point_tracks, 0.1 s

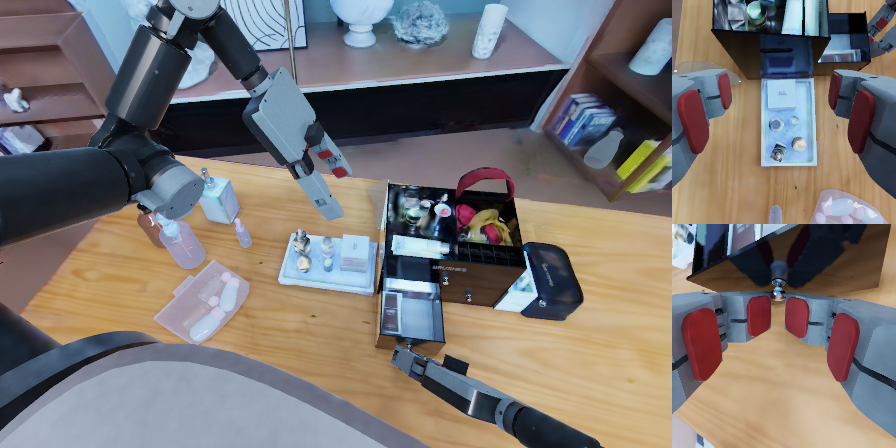R 148 296 725, -42 3 91, 82 45 36, 13. L 8 -68 699, 50 60 63, -19 78 -59, 106. Base. Head 27 52. Camera 790, -1 -62 -79
0: (438.6, 375.6, 0.616)
1: (395.7, 352.3, 0.719)
2: (406.5, 356.7, 0.731)
10: (309.5, 152.5, 0.624)
11: (334.1, 215.0, 0.662)
12: (344.6, 173.1, 0.736)
base: (0.000, 0.000, 0.000)
head: (0.466, 0.901)

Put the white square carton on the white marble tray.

0: (438.1, 369.2, 0.623)
1: (395.9, 347.1, 0.726)
2: (406.4, 351.4, 0.738)
10: (309.4, 152.5, 0.623)
11: (334.1, 215.0, 0.662)
12: (344.6, 173.0, 0.736)
head: (0.464, 0.900)
